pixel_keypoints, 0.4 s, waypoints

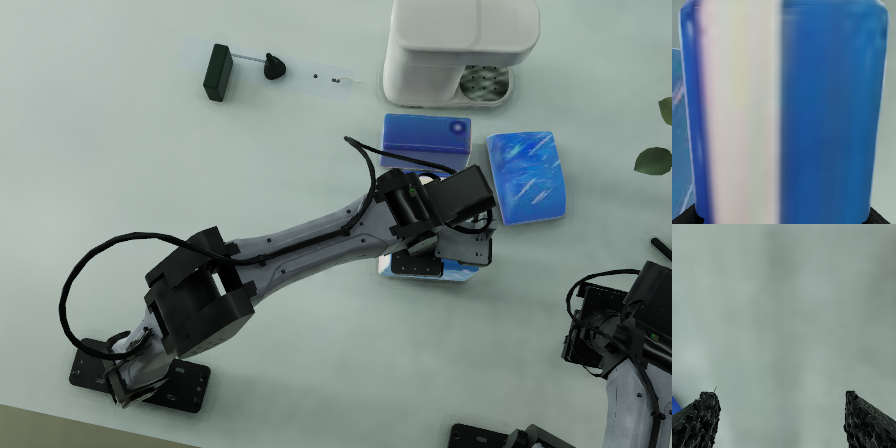R 351 134 999, 2 -5 100, -24 97 5, 63. L 126 38 1001, 21 24 95, -9 97 -23, 49. Camera 1072, 0 -22 -98

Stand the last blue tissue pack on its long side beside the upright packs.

R775665500750601501736679500 L579508504588549508589520499
